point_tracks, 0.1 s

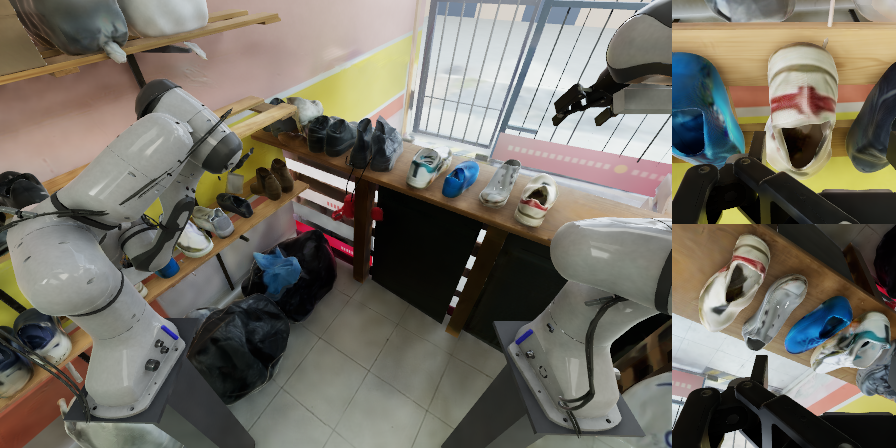R 542 -228 688, 4 33 94, -100 -2 5, 89. L -712 185 1007, -36 46 81, -62 53 -58, 89. Camera 720, -4 -74 -67
0: (619.9, 82.3, 0.575)
1: (600.2, 123.3, 0.686)
2: (550.5, 123.2, 0.691)
10: (112.4, 267.4, 0.910)
11: (103.7, 290.8, 0.976)
12: (137.4, 269.8, 1.039)

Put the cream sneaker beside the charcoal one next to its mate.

10: (111.9, 267.3, 0.915)
11: (103.7, 290.1, 0.983)
12: (136.7, 268.8, 1.044)
